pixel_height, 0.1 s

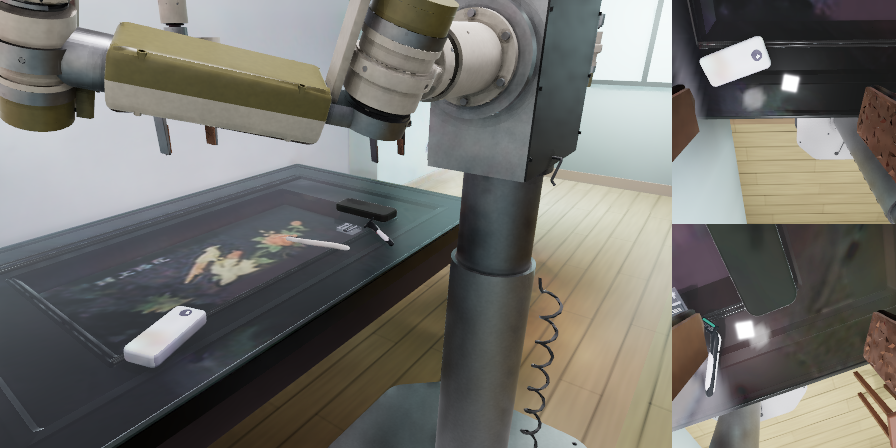R 145 312 1339, 7 99 8, 85 -10 52, 84. L -253 166 817, 0 100 0, 64 0 77, 84. Camera 504, 0 36 93, 100 1 0

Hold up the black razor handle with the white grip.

R385179133500510501500 L189142339500500500500
